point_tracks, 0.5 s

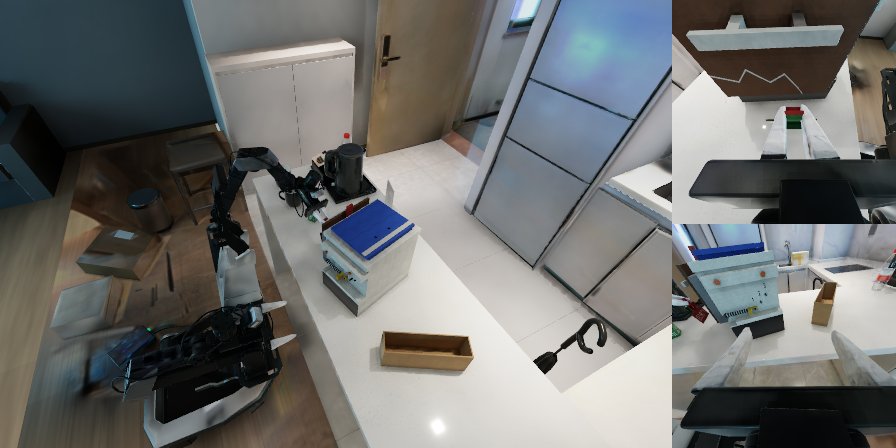R -146 286 936, 92 -22 31, 37 72 -59, 101. L -40 -13 1287, 58 77 -28, -79 44 -43, 22. Camera 1055, 0 -71 -70
0: (246.3, 333.1, 0.899)
1: (281.6, 302.3, 0.971)
2: (292.9, 338.7, 0.900)
10: (309.9, 199.1, 1.320)
11: (322.0, 223.1, 1.278)
12: (330.2, 218.7, 1.296)

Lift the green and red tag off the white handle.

10: (296.9, 207.9, 1.353)
11: (309.7, 229.8, 1.306)
12: (313.8, 227.8, 1.315)
